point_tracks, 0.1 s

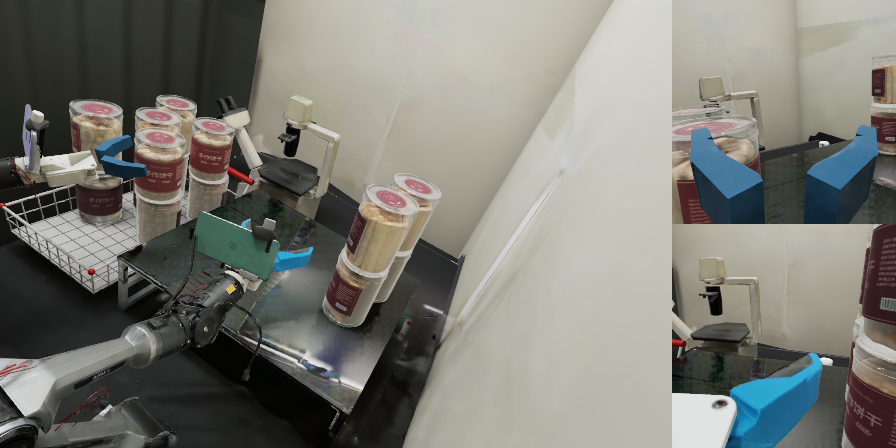R -127 30 819, 31 -46 83, 91 40 -11, 120. L -436 -150 826, 84 -28 46, 53 62 -58, 120. Camera 800, 29 -81 -51
0: (248.9, 269.2, 0.719)
1: (248.0, 224.8, 0.827)
2: (306.0, 251.5, 0.812)
10: (70.2, 166.3, 0.771)
11: (142.2, 172.4, 0.786)
12: (128.0, 139.0, 0.867)

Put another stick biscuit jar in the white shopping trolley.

0: (259.0, 276.4, 0.716)
1: (263.0, 234.3, 0.832)
2: (318.6, 264.1, 0.803)
10: (70.8, 160.8, 0.761)
11: (142.5, 164.3, 0.770)
12: (129.5, 133.3, 0.856)
